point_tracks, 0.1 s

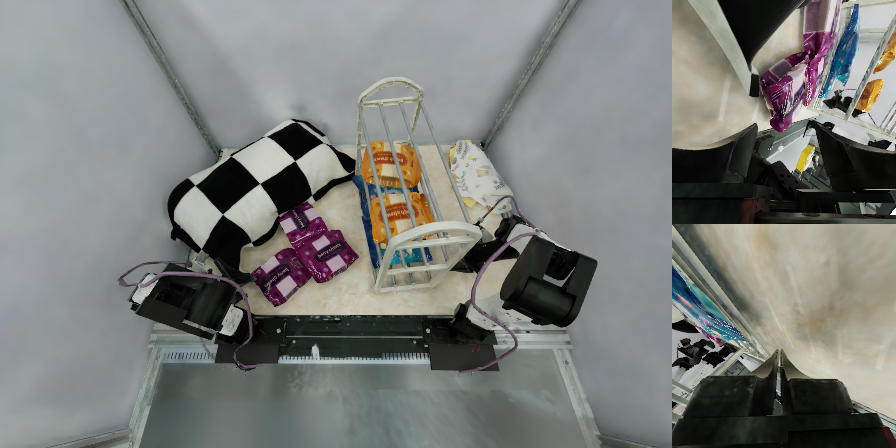R 356 133 851, -48 22 85, 74 61 26, 4. L -263 183 787, 61 -24 76, 46 -67 -58, 90. Camera 856, -4 -49 -87
0: (483.9, 261.8, 0.750)
1: (445.6, 263.5, 0.848)
2: (450.4, 267.8, 0.855)
10: (206.9, 305.5, 0.697)
11: (251.8, 275.9, 0.755)
12: (242.0, 296.0, 0.819)

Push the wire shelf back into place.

0: (482.7, 263.1, 0.746)
1: (443.0, 264.2, 0.840)
2: (447.5, 268.9, 0.847)
10: (207.0, 305.5, 0.697)
11: (251.9, 275.8, 0.755)
12: (242.1, 296.1, 0.819)
